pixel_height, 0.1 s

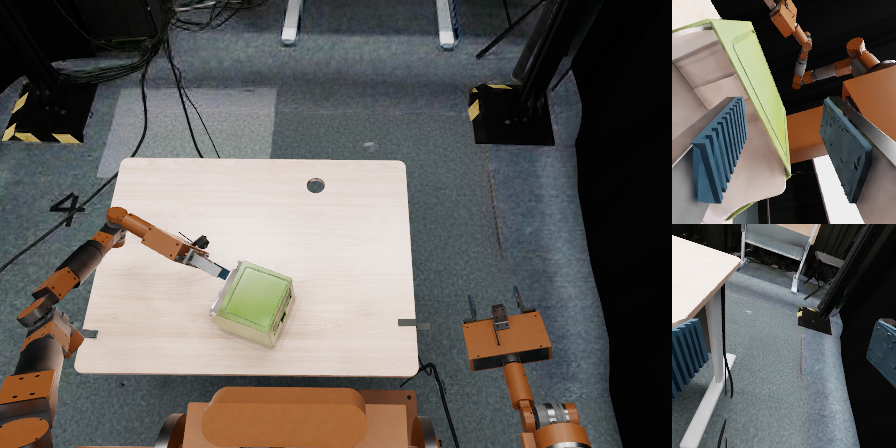R 349 1128 416, 1 36 93, 96 -27 10, 88. L -258 1128 477, 87 3 -49, -13 -95 -29, 41. Camera 1274, 0 88 47, 100 0 0

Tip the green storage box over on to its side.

R494298145 L222274139484499507501
